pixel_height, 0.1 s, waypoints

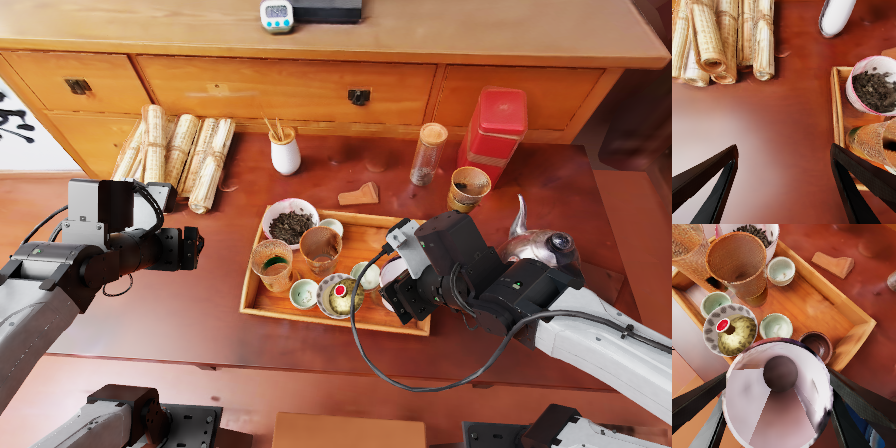R 105 574 250, -37 82 44, 76 -1 64, 81. L -286 553 313, 5 80 60, 100 0 -8, 88. Camera 709, -1 85 53, 100 1 0

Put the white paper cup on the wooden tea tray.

R400280138501499501496 L174241156500502500501
